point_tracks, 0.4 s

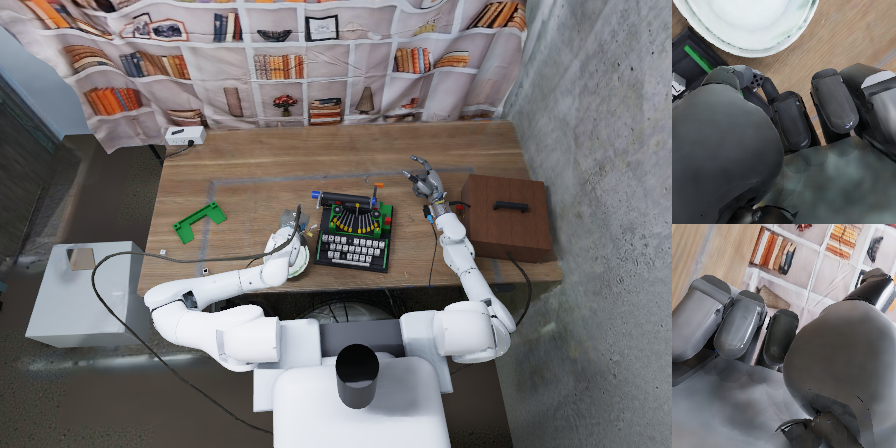R 248 -193 1420, -90 -41 14, -36 54 -76, 95, tips -60 -111 232, -64 -227 231, -14 -138 140, 5 -143 133, 20 -150 124. L -112 47 1354, -13 53 84, -21 -84 50, 11, tips -60 157 217, -61 177 217, -32 150 130, -9 154 129, 2 168 111. Camera 1332, -1 -47 -88
0: (439.0, 182.4, 1.403)
1: (410.5, 161.9, 1.464)
2: (402.9, 176.4, 1.377)
3: (-0.060, -0.111, 0.232)
4: (-0.064, -0.227, 0.231)
5: (-0.014, -0.138, 0.140)
6: (0.005, -0.143, 0.133)
7: (0.020, -0.150, 0.124)
10: (304.8, 218.5, 1.253)
11: (301.5, 234.0, 1.362)
12: (303.1, 242.0, 1.346)
13: (-0.060, 0.157, 0.217)
14: (-0.061, 0.177, 0.217)
15: (-0.032, 0.150, 0.130)
16: (-0.009, 0.154, 0.129)
17: (0.002, 0.168, 0.111)

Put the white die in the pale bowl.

10: (290.4, 229.4, 1.272)
11: (290.3, 244.0, 1.381)
12: (292.1, 249.9, 1.370)
